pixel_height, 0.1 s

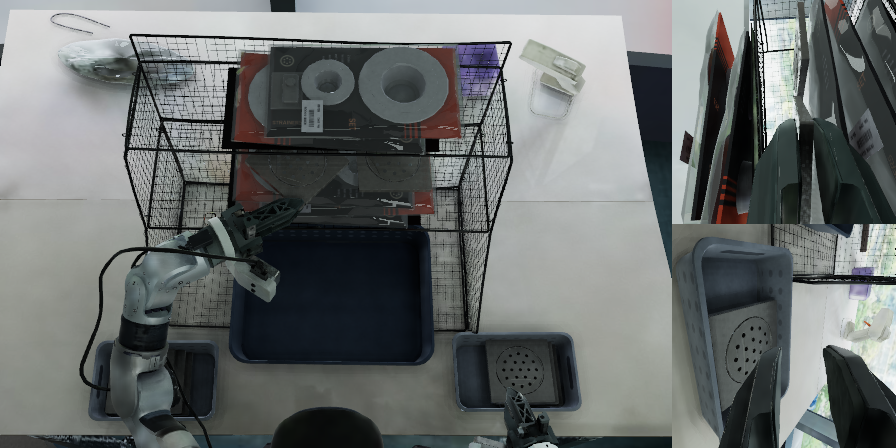R 256 1022 161, -15 52 84, -4 -85 52, 25. L -48 831 379, 87 8 49, -10 99 1, 9. Camera 1147, 1 92 39, 100 -1 0

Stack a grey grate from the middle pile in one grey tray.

R511402124500500500501 L295206322501500499491
